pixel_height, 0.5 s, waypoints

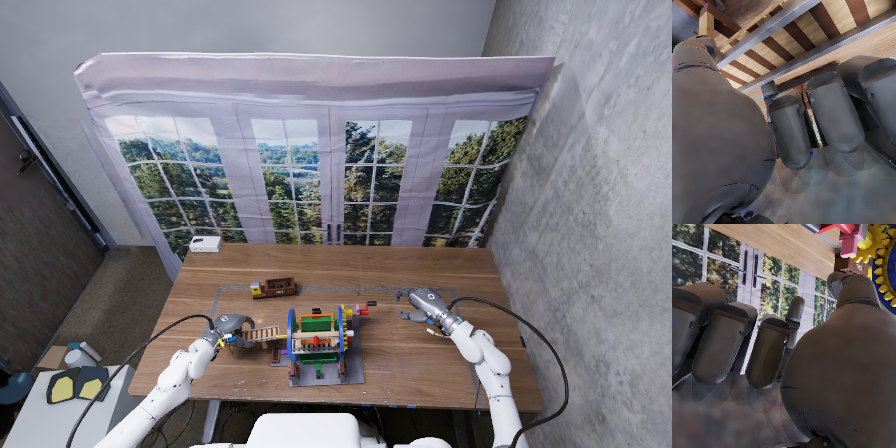R 204 1077 656, -48 81 33, 4 39 -92, 29, tips -72 -142 226, -70 -179 228, -35 -148 128, -15 -150 123, 1 -156 117. L -319 1178 596, 26 96 4, -16 0 99, 47, tips -62 143 221, -62 202 222, -27 155 120, -5 155 118, 13 161 109. Camera 1312, -1 71 70, 100 1 0

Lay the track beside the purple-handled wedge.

R399306234500500500501t500500500i500501500m500500500 L259342129501514499453t500500500i500500500m500500500l500500500
